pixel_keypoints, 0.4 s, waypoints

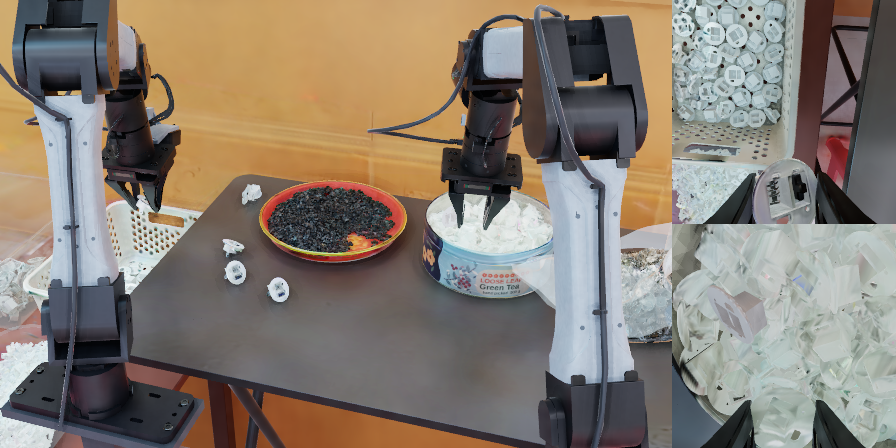R 185 -8 1088, -4 79 61, 99 10 -8, 32. L -287 -34 1212, 3 76 65, 98 12 -18, 31. Camera 648, 0 -86 -51

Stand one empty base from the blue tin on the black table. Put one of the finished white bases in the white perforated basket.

R653364464623474470655480471 L281348536305444538292442534
